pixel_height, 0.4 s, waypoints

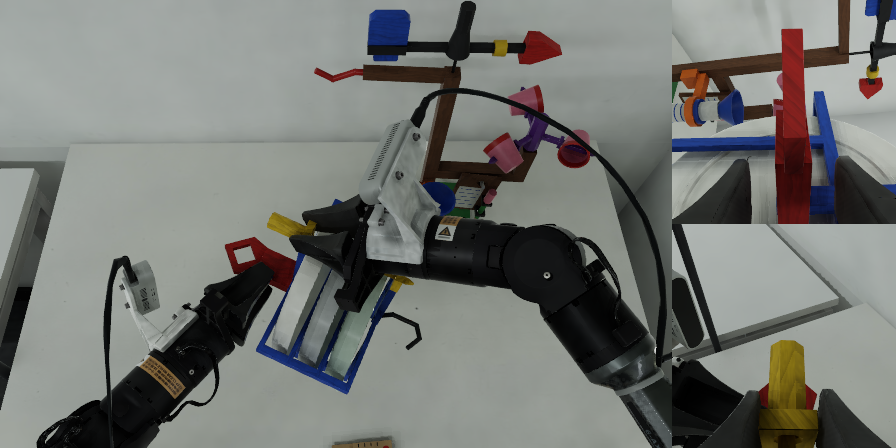R -24 514 283, -87 37 33, 38 8 92, 22. L -87 611 274, 60 12 79, 17 -99 2, 33. Camera 912, 0 87 50, 100 0 0

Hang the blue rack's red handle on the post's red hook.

R312235398500500500490 L273270298500500500499
